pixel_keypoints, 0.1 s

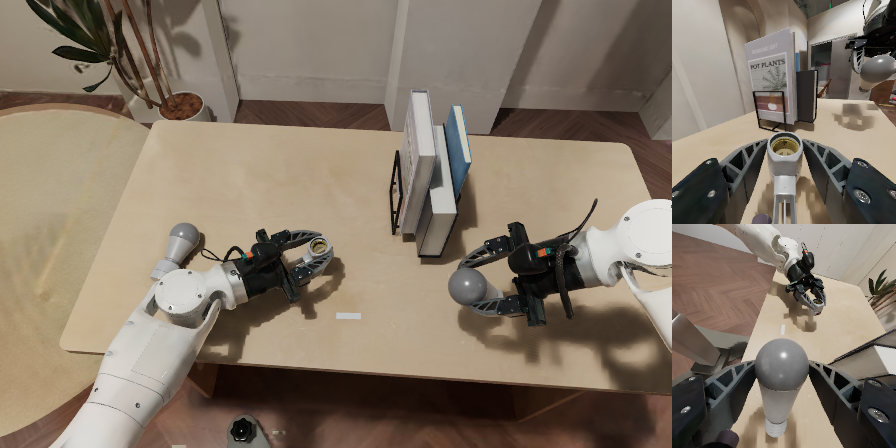R 203 96 661, -70 30 64, -5 -92 39, 58. L -28 45 792, 86 -32 39, 48 77 -42, 39. Camera 770, 0 -56 -83

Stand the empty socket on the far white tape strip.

R716571523645616545641583522 L413568507473532528468520507
